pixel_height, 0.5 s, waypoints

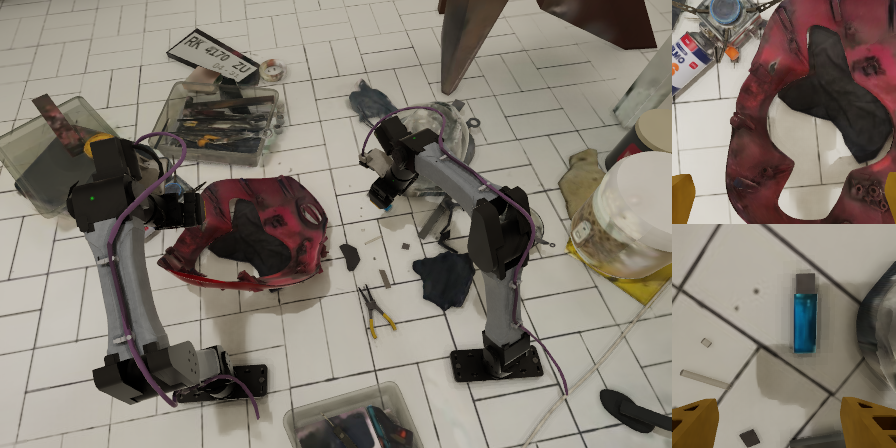R 117 863 592, -16 96 21, 68 -4 73, 59. L -338 674 416, -4 89 46, 100 0 10, 93. Camera 984, -1 87 50, 100 2 0

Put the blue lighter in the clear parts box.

R381192070500497507499 L170214310
